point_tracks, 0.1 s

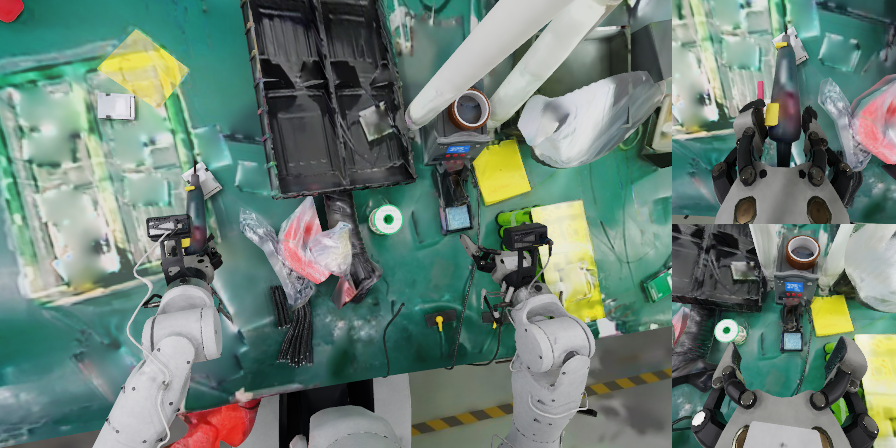R 311 10 826, -21 -78 59, 98 -16 14, 120. L -278 37 805, -22 -54 81, 98 -14 17, 48. Camera 965, 16 -2 -99
0: (518.3, 279.9, 0.755)
1: (457.6, 234.4, 0.816)
2: (521.7, 223.3, 0.836)
10: (190.7, 282.6, 0.708)
11: (212.7, 240.2, 0.811)
12: (177.0, 245.2, 0.800)

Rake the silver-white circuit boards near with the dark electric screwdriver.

10: (191.7, 284.5, 0.706)
11: (202.4, 243.0, 0.805)
12: (189.5, 244.8, 0.801)
